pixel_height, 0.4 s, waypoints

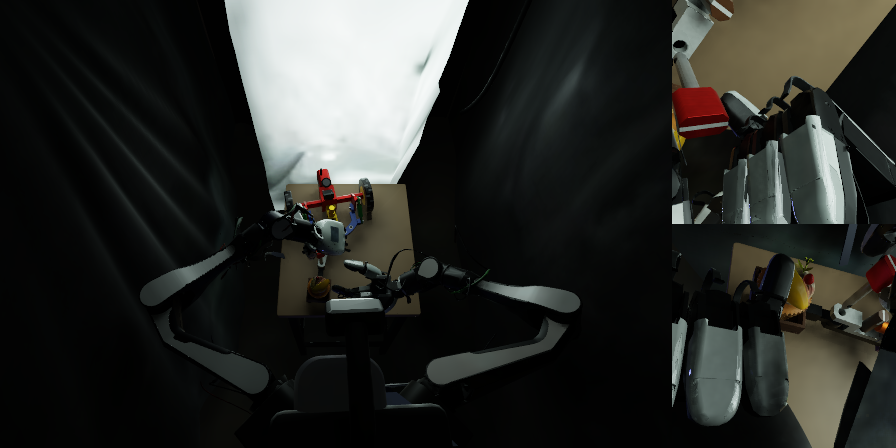R 24 975 378, -74 9 67, 37 -78 51, 65, tips 47 118 64, 48 28 72, 27 74 -2, 39 71 -18, 48 69 -36. L -35 1028 475, -6 96 -28, 95 14 27, 24, tips 33 -103 64, 36 -43 72, 25 -74 9, 40 -72 -4, 57 -69 -15. Camera 1163, 1 87 49, 100 -1 0

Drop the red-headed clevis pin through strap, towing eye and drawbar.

R342279188500500500506t500499500i500500500r500500500l500500500 L321254131504501500476
